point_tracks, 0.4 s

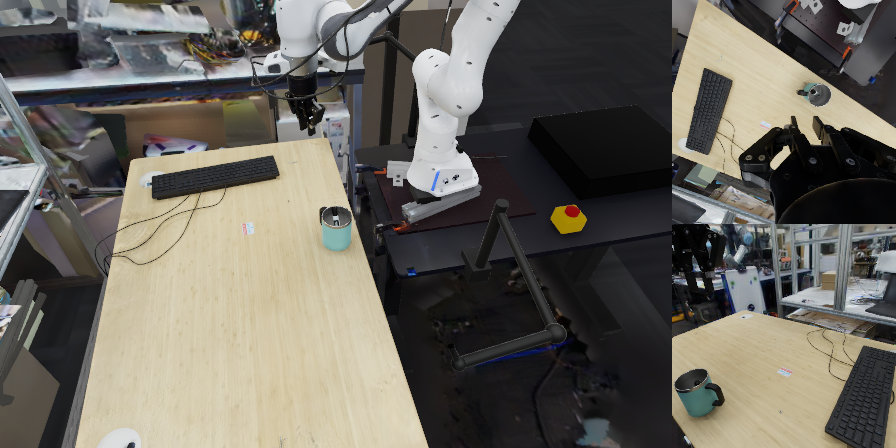R -77 -259 1217, 5 70 71, 67 51 -55, 31. Camera 1050, 0 -70 -71
0: (303.0, 87.2, 1.132)
1: (301.7, 124.3, 1.231)
2: (313.6, 131.7, 1.203)

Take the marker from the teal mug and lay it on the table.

0: (314.8, 115.2, 1.138)
1: (309.3, 148.1, 1.240)
2: (325.9, 153.5, 1.224)
